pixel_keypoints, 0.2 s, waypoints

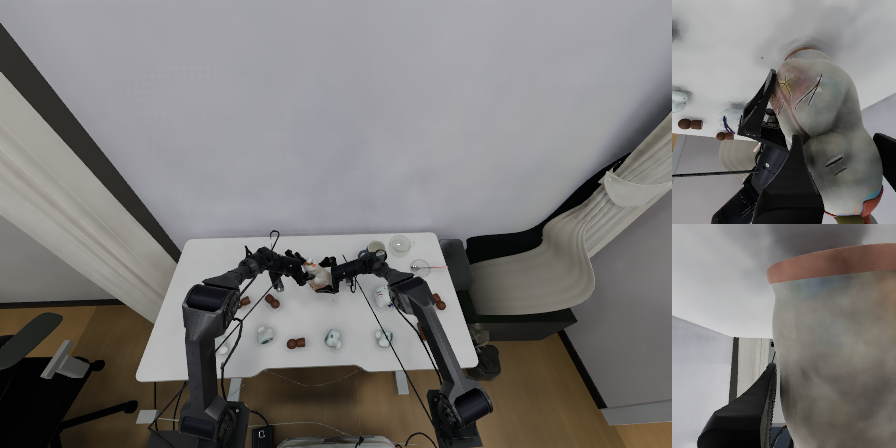R -69 217 1062, -88 34 33, 8 80 -59, 92. L -103 170 996, 56 27 78, -44 -70 56, 59. Camera 1057, 1 -63 -78

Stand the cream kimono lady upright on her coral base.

R505575505475568488476604493 L455553492473554491479577496
